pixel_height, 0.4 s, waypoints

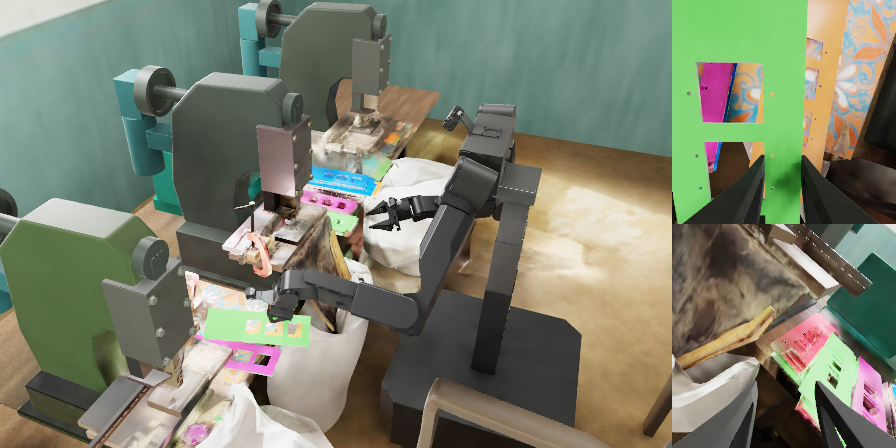R 116 1108 1642, -96 28 -4, -18 -52 83, 45. L -177 1167 1241, -36 90 26, 2 -27 96, 27. Camera 1246, 0 56 83, 100 0 0

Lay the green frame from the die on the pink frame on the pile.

R372215144495505501501 L261329059483509495473
